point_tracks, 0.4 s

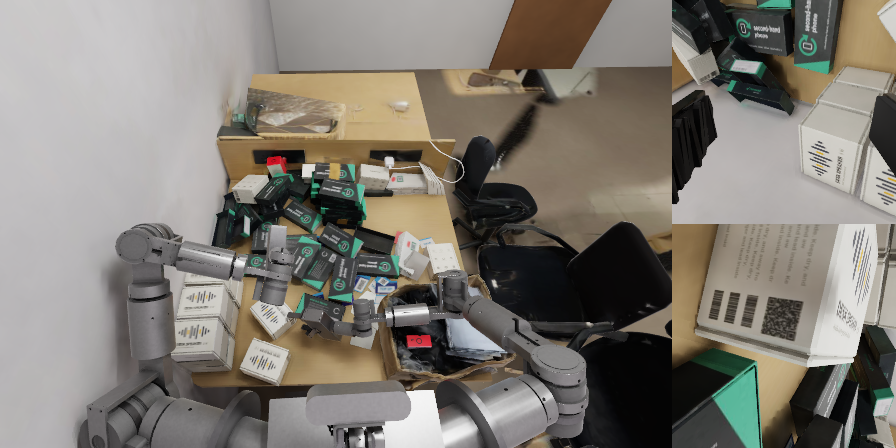R -150 380 1369, -83 4 56, -46 -63 -63, 96. L -204 96 1112, -26 6 96, -7 99 -8, 65. Camera 1415, 0 -57 -82
0: (322.4, 325.1, 1.302)
1: (305.3, 327.9, 1.406)
2: (289.7, 314.2, 1.333)
10: (275.1, 255.3, 0.996)
11: (270.4, 267.7, 1.109)
12: (272.7, 240.9, 1.115)

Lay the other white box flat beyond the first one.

0: (323.4, 323.3, 1.284)
1: (306.0, 326.3, 1.388)
2: (290.3, 312.3, 1.315)
10: (275.2, 255.2, 0.997)
11: (270.5, 267.5, 1.109)
12: (272.8, 240.9, 1.116)
